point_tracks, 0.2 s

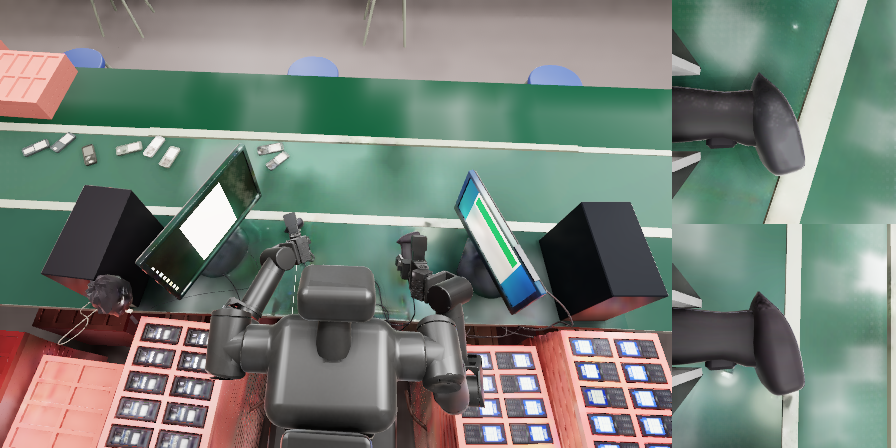R 247 122 1342, -1 -24 97, 100 1 2, 45. L -157 74 1549, -16 -6 99, 95 -29 13, 57. Camera 1441, 0 -46 -89
0: (414.9, 271.8, 1.225)
1: (398.1, 259.1, 1.341)
2: (417.0, 259.3, 1.342)
10: (298.4, 246.0, 1.431)
11: (305.8, 239.7, 1.554)
12: (287.2, 245.4, 1.544)

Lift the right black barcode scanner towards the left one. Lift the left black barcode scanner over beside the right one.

0: (415.0, 271.8, 1.225)
1: (401.7, 259.2, 1.341)
2: (413.3, 259.2, 1.342)
10: (298.5, 246.4, 1.440)
11: (301.5, 241.3, 1.560)
12: (291.9, 244.2, 1.555)
